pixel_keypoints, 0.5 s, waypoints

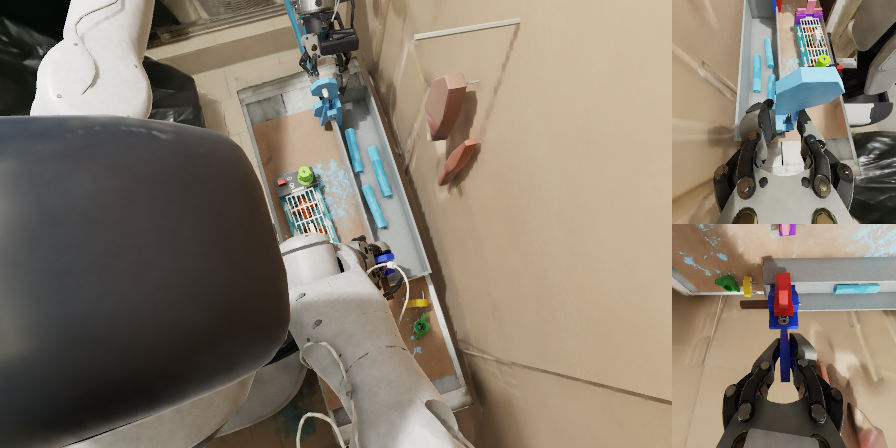R 75 65 866, 43 -1 90, -31 -94 14, 11. L -12 -261 990, 17 92 35, -97 22 -10, 30. Camera 1056, 0 -19 -98

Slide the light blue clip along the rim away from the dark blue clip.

R516566527545566524541550523 L482214514489310515498307512
